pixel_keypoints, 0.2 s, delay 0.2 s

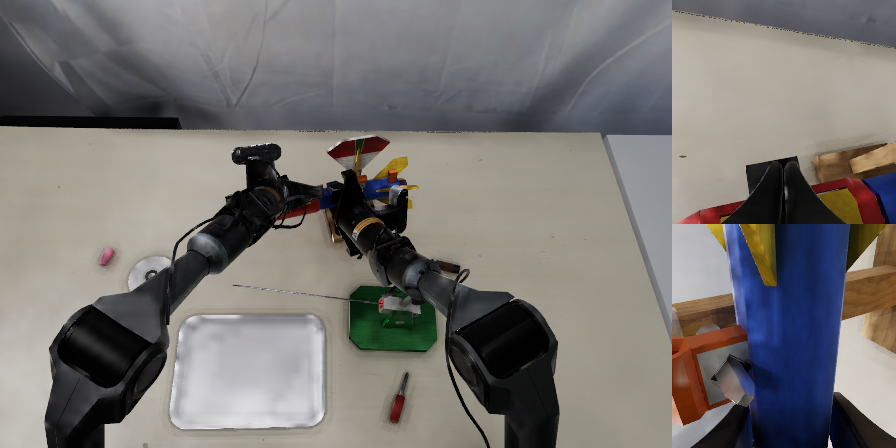R 0 -50 947, -40 -48 78, 6 83 55, 39. L -92 -66 923, 15 -26 95, 98 -9 -18, 0. Camera 926, 4 -48 -88

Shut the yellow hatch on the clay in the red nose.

R528507500500453511500467489 L425465466450443471440445471
